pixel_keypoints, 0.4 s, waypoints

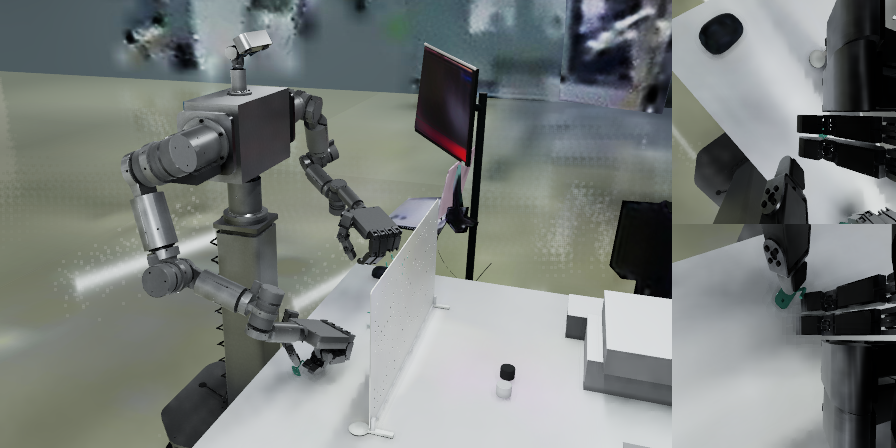R -88 389 1820, -33 91 25, -94 -31 -10, 18, tips -110 -55 138, -105 -74 137, -81 -90 137, -51 -80 43, -34 -101 42. L 76 117 2143, -27 87 42, 91 37 -17, 21, tips -108 63 136, -102 80 134, -81 99 137, -46 83 42, -29 104 40. Camera 1015, 0 -94 -34

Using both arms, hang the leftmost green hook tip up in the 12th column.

R482652500477712500461705500t500501501i499498502m498497502r500500499l500500499 L534506500528556500518551500t500500500m500501500r500500499l500500500
